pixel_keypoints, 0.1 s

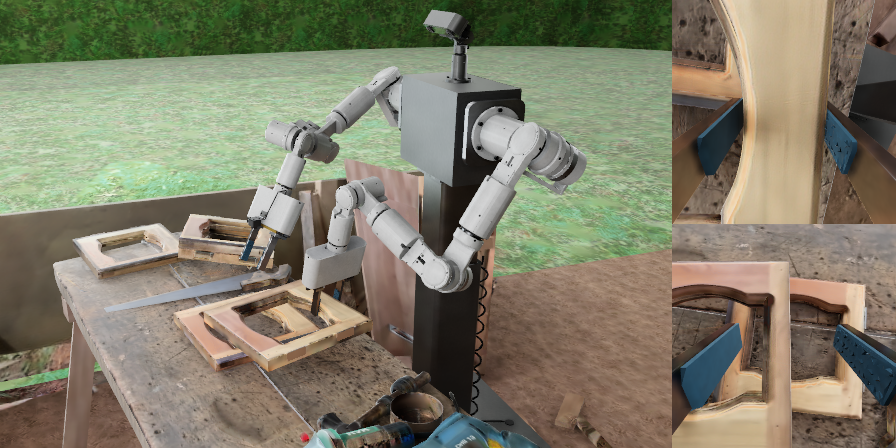R -204 90 1829, -39 92 0, -61 -26 75, 72. L -26 204 1831, -16 83 53, 79 -22 58, 56. Camera 913, 0 -94 -34

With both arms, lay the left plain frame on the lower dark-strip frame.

R439499495430574497412559494 L497565500495619494483626506
